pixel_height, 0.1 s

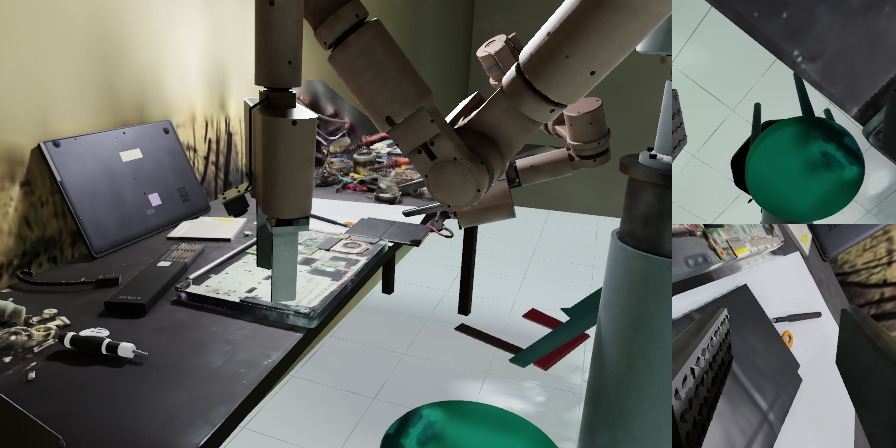R 137 282 1022, -91 32 26, -11 -80 59, 42. L -67 243 580, -5 100 2, -29 -3 96, 82. Camera 364, 0 31 95, 100 0 0

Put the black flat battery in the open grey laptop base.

R415204077512492504499 L275272121500500500499
